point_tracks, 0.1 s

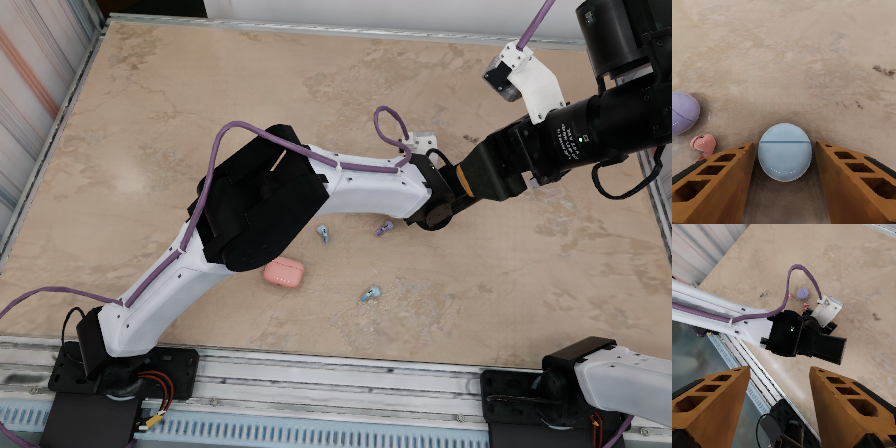R 163 -65 519, -52 15 84, 73 -42 53, 59. L 125 -72 841, -6 -29 96, 100 -5 5, 53. Camera 716, 2 -48 -87
0: (590.9, 131.3, 0.418)
1: (463.3, 178.5, 0.498)
2: (503.9, 153.0, 0.540)
10: (422.3, 200.0, 0.726)
11: (426.6, 182.8, 0.842)
12: (385.9, 184.7, 0.839)

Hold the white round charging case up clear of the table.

10: (422.7, 199.5, 0.725)
11: (429.7, 183.2, 0.843)
12: (383.0, 184.7, 0.838)
